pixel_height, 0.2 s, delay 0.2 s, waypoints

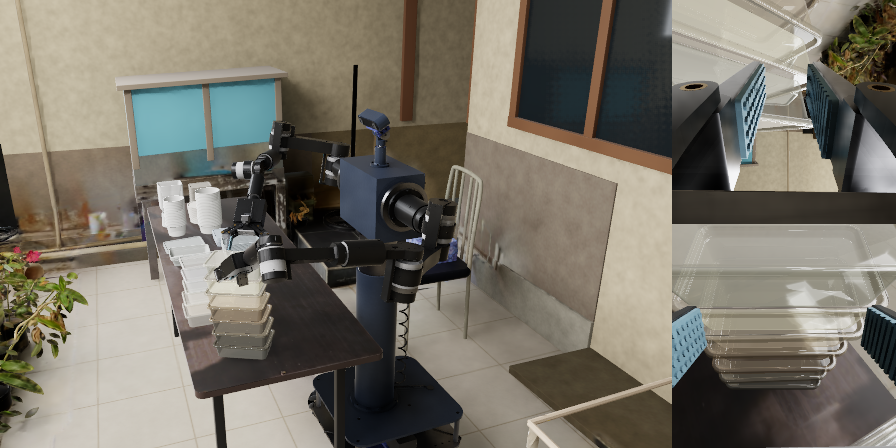R -293 722 1700, -8 57 -82, -99 0 10, 84. L -311 712 1517, -46 57 68, -83 0 -56, 24. Base. Camera 1009, 0 34 94, 100 0 0

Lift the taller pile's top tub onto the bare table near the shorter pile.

R240259281501500501500 L227276291500500500500 B499500500
